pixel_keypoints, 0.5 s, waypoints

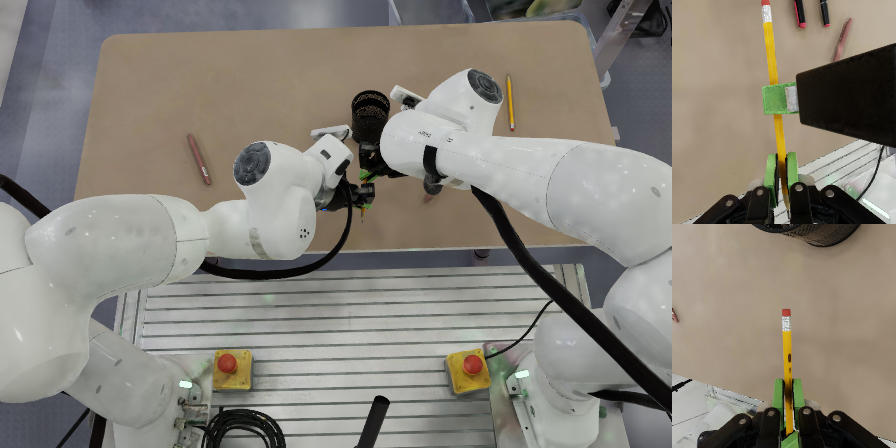R 64 -100 1154, -48 32 81, 87 27 41, 5. L 52 -42 1134, 52 13 85, 86 -14 -50, 6. Camera 1119, -2 -41 -91

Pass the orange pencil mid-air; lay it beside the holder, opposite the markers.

R574380484527413481549425490 L494449502528466505520468502
